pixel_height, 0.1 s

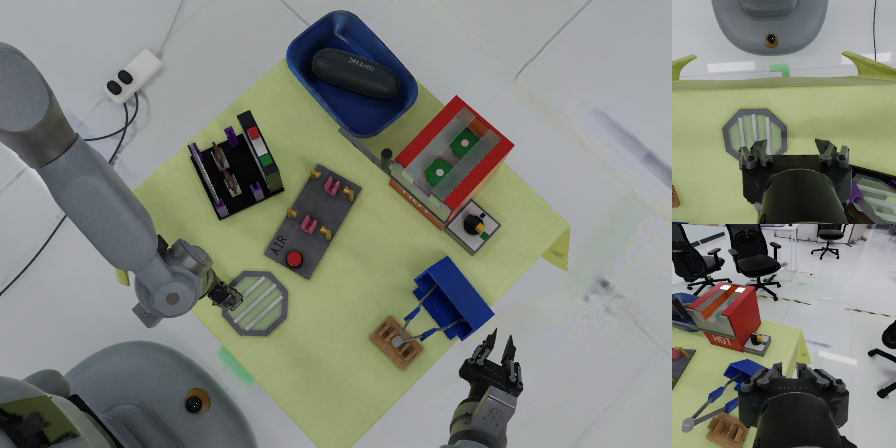R 261 1257 102, 33 67 67, 90 1 -44, 22. L -200 1413 215, 14 98 14, -68 -1 73, 80. Camera 1448, 0 98 22, 100 0 0

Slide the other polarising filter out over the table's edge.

R502336192500500500501 L242281043500500499500
